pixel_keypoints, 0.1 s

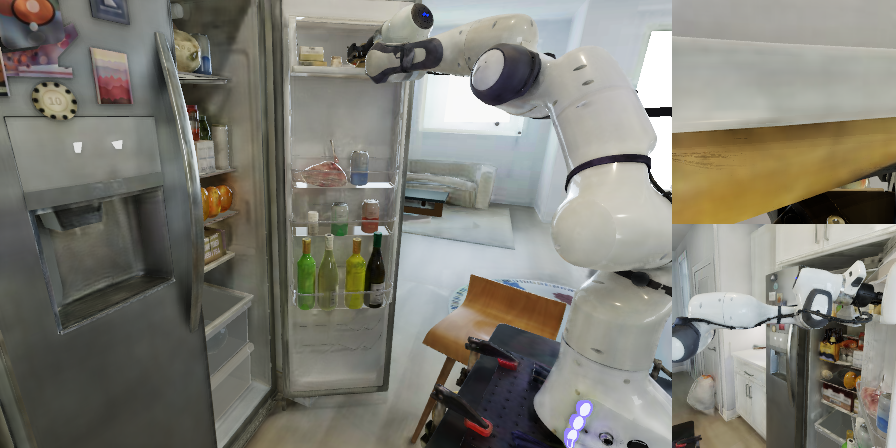R 78 -557 1204, -40 -9 91, -91 6 -40, 63. Camera 1334, 3 -95 -30

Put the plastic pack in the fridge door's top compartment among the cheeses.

R538238499532259501508255497
